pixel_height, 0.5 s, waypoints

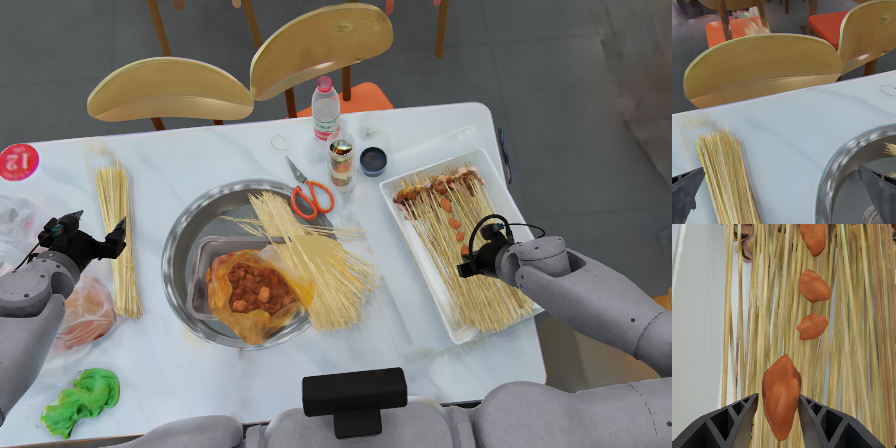R 257 1181 373, -30 88 38, 91 15 38, 20. L -454 1052 406, 12 58 81, 99 2 -16, 82. Camera 1285, -1 94 35, 100 1 0

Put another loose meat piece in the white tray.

R471255078499500500496 L102220233500500500501
